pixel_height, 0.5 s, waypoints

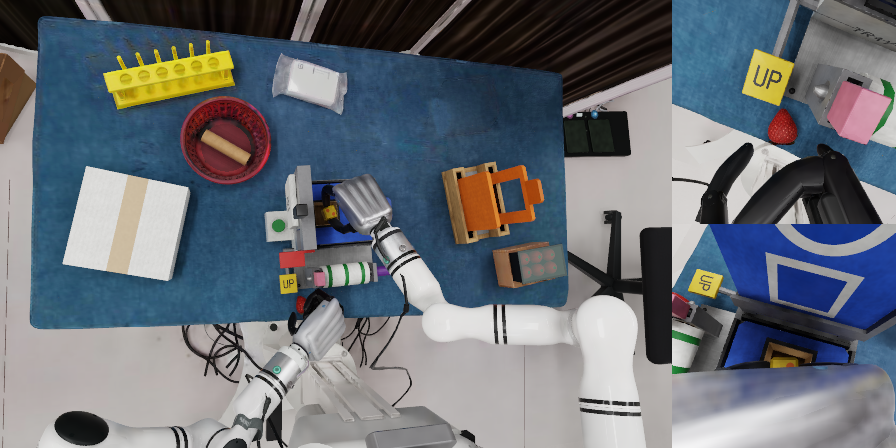R 208 847 77, -47 87 -18, -36 0 93, 23, tips -10 98 116, -28 118 145, -26 72 85, -38 80 64, -56 81 57. L 176 889 -113, 1 100 -1, 91 -1 42, 55, tips 27 89 121, 48 139 139, 41 79 83, 54 82 67, 68 86 54. Camera 949, 25 97 6, 97 -25 0

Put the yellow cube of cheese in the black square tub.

R328213090500501500513t500500500i500500500 L309309060500500500498t500500500i500500500m500500500l500500500
